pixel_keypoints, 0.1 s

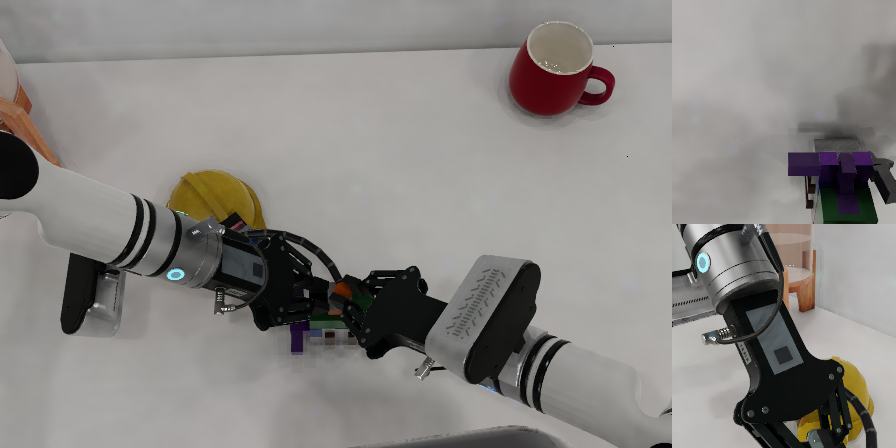R 13 67 706, -71 -22 67, 57 -74 36, 15. L -21 70 720, 69 30 65, -2 -90 43, 17. Camera 775, 0 -43 -90

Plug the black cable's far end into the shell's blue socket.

R614665500507617504518593496 L378556499476577501476636498
